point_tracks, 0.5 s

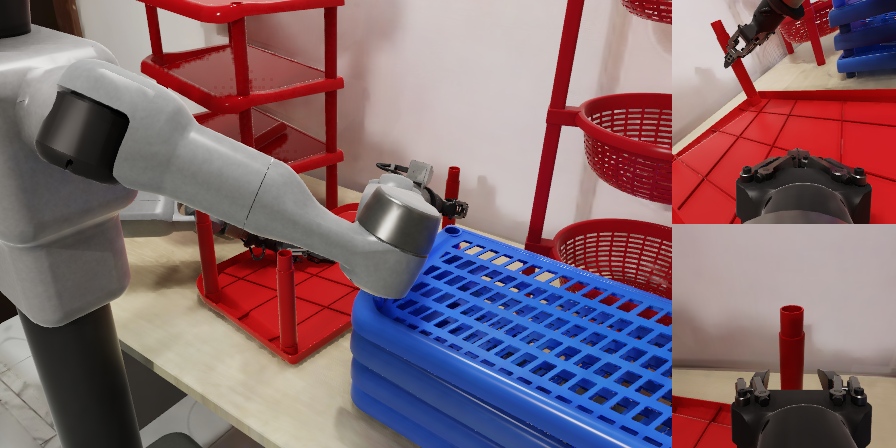R 254 -41 1295, 50 -1 86, 84 26 -48, 65. L -10 81 1277, 91 36 20, -15 73 -66, 0. Camera 713, 0 -88 -48
0: (431.9, 204.1, 1.191)
1: (434.0, 200.4, 1.315)
2: (470.0, 210.0, 1.275)
10: (279.7, 241.6, 1.253)
11: (330.6, 265.1, 1.270)
12: (332.0, 257.9, 1.284)

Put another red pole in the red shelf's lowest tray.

0: (432.5, 203.4, 1.194)
1: (447.8, 203.3, 1.303)
2: (456.3, 205.5, 1.293)
10: (278.5, 244.4, 1.255)
11: (328.8, 268.7, 1.274)
12: (330.2, 261.5, 1.287)
